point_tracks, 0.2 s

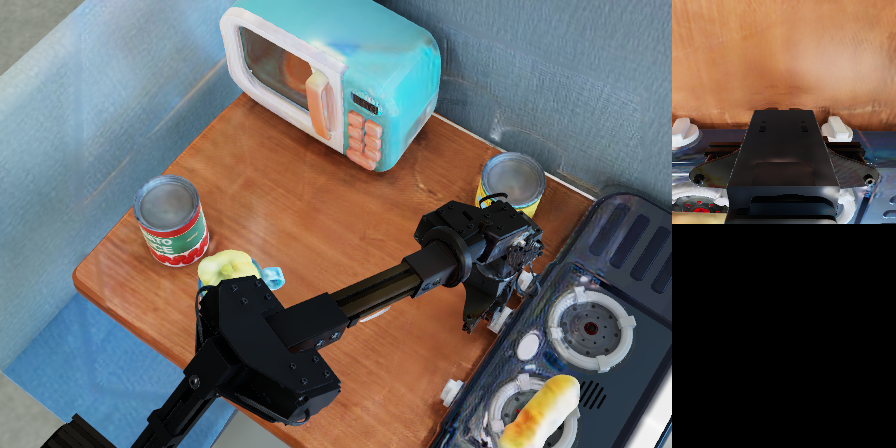R 156 82 889, 7 49 87, 58 -73 36, 8. Camera 859, 0 -47 -88
0: (501.6, 249.9, 0.785)
1: (483.5, 315.7, 0.884)
2: (497.8, 294.4, 0.894)

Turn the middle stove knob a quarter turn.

0: (501.6, 252.9, 0.791)
1: (482.3, 319.4, 0.889)
2: (496.2, 299.0, 0.899)
